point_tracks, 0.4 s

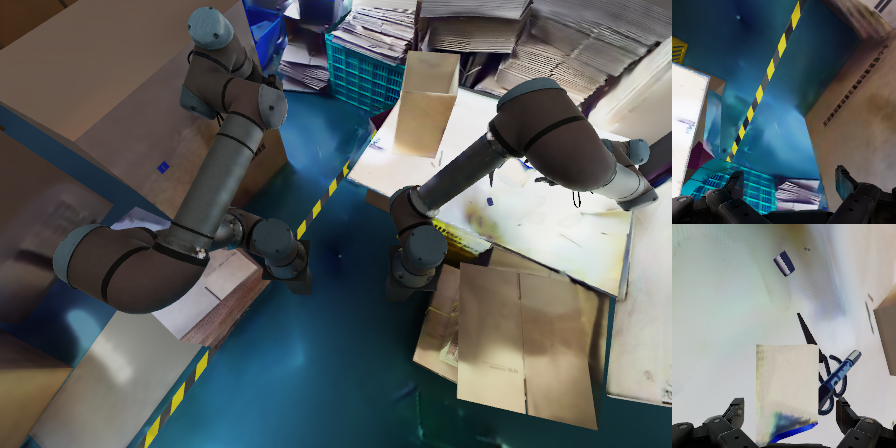R 756 -208 1110, -39 0 92, -61 -75 -26, 88. L -221 -386 855, 8 -4 100, -100 -5 8, 87. Camera 1019, -4 -42 -90
0: (565.0, 164.6, 0.999)
1: (536.2, 181.4, 1.124)
2: (524.1, 159.4, 1.096)
10: (246.6, 75.9, 0.736)
11: (244.9, 95.0, 0.860)
12: (279.8, 95.4, 0.851)

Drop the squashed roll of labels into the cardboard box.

0: (548.8, 167.0, 1.049)
1: (522.3, 181.8, 1.172)
2: (511.5, 163.0, 1.147)
